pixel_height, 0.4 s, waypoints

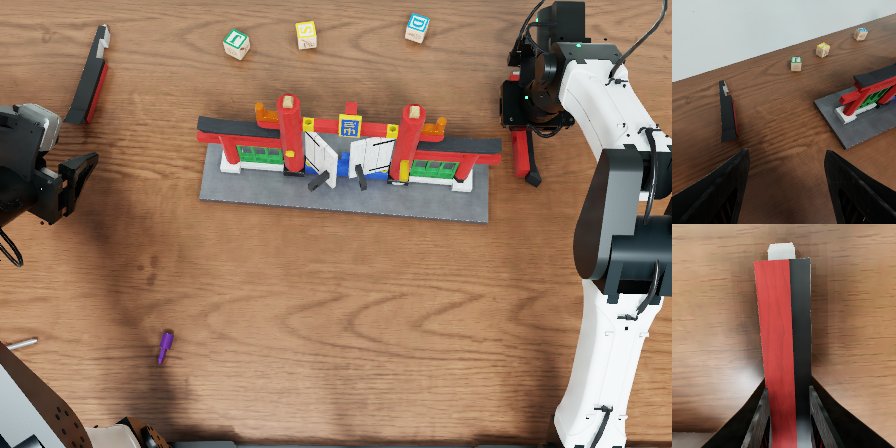R 301 866 484, 1 97 26, 100 -1 -1, 24. L -320 713 348, 38 53 76, 88 4 -47, 60. Camera 885, 1 94 33, 100 -1 0

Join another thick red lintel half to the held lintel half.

R520118018500500500487 L067120064500470497501
